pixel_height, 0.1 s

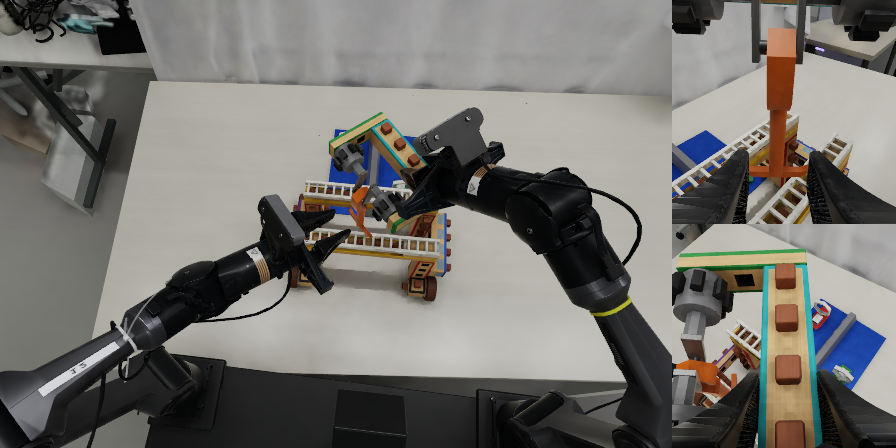R 127 564 327, -41 70 59, 83 1 57, 31. L 10 661 280, 80 26 54, 56 -1 -83, 33. Camera 950, 2 92 39, 100 -2 0

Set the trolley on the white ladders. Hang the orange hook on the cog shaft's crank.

R412152403505495503469 L336227290499500499502
